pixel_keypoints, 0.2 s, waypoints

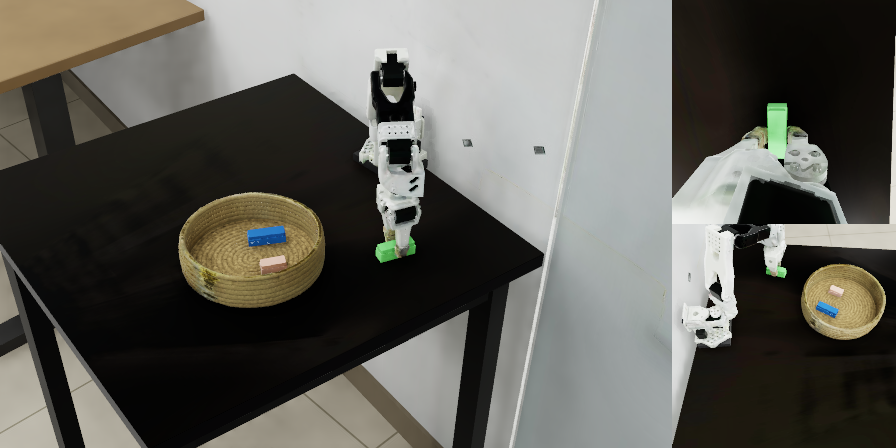R 91 34 1319, 0 80 60, 39 55 -74, 17. Camera 854, 0 -79 -61

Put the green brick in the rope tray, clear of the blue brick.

R565433500559529495564541505
